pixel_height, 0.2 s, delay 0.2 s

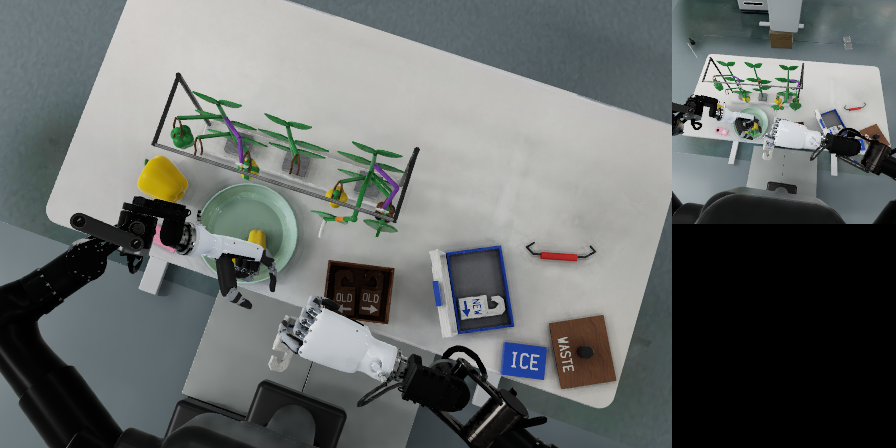R -62 1229 1, -70 70 15, -68 -71 16, 41, tips -27 112 188, -31 175 207, -38 125 157, -59 130 148, -79 136 140. L -132 1333 54, 45 26 -86, 63 59 51, 51, tips 9 107 197, 10 190 202, 23 127 151, 45 133 146, 66 138 140. Camera 1560, 0 99 13, 100 0 0

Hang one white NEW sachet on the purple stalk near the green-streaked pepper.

R297327331500500500485t500500500i500500500 L265320243464497495504t500500500i500499500
